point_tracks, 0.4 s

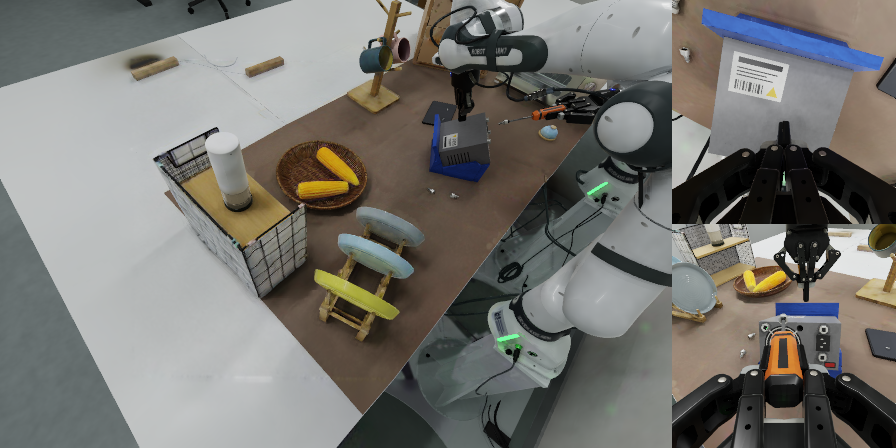R 617 -320 880, -97 13 19, 3 -76 65, 25. L 393 -332 946, 26 60 76, 0 -78 62, 0. Camera 743, 8 -55 -83
0: (596.2, 104.8, 0.857)
1: (552.5, 117.5, 0.866)
2: (545.8, 109.4, 0.895)
10: (464.9, 80.4, 0.855)
11: (461.6, 115.5, 0.952)
12: (463.2, 119.2, 0.940)

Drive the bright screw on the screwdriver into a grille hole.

0: (601.4, 117.8, 0.853)
1: (551.1, 128.7, 0.895)
2: (549.5, 124.9, 0.908)
10: (462.3, 90.8, 0.881)
11: (461.4, 123.7, 0.976)
12: (462.6, 127.4, 0.964)
